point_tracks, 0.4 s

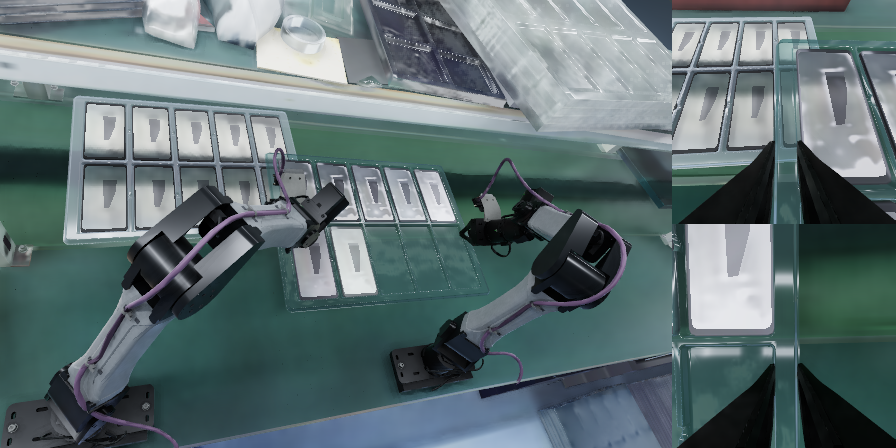R 349 26 1072, -40 8 91, 91 1 40, 21. L -125 -35 900, -35 -27 90, 93 -1 37, 21. Camera 825, 33 -51 -79
0: (502.7, 230.7, 0.962)
1: (461.4, 233.7, 1.064)
2: (473.5, 233.7, 1.080)
10: (293.9, 222.6, 0.792)
11: (288.9, 208.2, 0.907)
12: (270.8, 208.1, 0.892)

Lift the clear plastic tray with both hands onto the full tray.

0: (481.4, 221.1, 0.956)
1: (445.6, 225.4, 1.062)
2: (451.8, 225.5, 1.070)
10: (266.2, 212.2, 0.792)
11: (259.8, 199.3, 0.903)
12: (250.8, 199.1, 0.896)
